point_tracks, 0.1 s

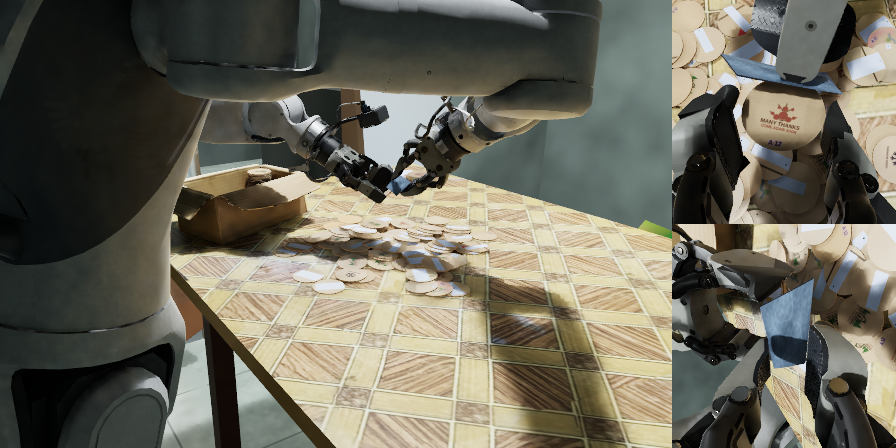R 116 -74 999, -60 47 65, 64 77 3, 23. L 87 -59 1023, 80 59 -8, -32 32 -89, 50. Camera 405, -1 -94 -33
0: (450.3, 144.6, 0.921)
1: (393.3, 173.2, 0.998)
2: (408.8, 192.0, 0.999)
10: (331.0, 153.4, 1.032)
11: (378.9, 197.1, 0.992)
12: (388.2, 186.9, 1.054)

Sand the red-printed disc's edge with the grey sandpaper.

0: (448.7, 146.0, 0.917)
1: (395.9, 179.1, 0.996)
2: (403.1, 187.8, 0.996)
10: (331.0, 153.4, 1.032)
11: (380.0, 195.9, 0.999)
12: (387.2, 188.0, 1.047)
